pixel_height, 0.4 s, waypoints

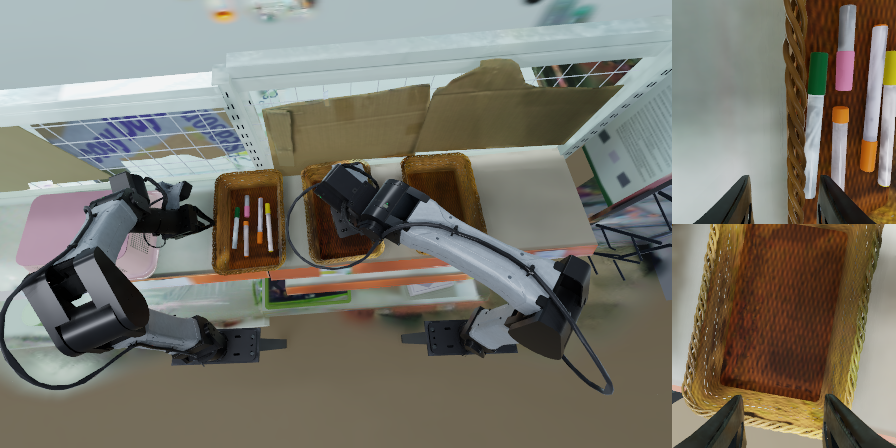R 17 644 261, -15 90 40, 95 2 31, 40. L -363 769 285, 42 87 26, 89 -45 7, 33. Camera 846, -3 94 34, 100 3 0

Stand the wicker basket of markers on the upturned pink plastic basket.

R352213202500500500501 L218225043498499499501
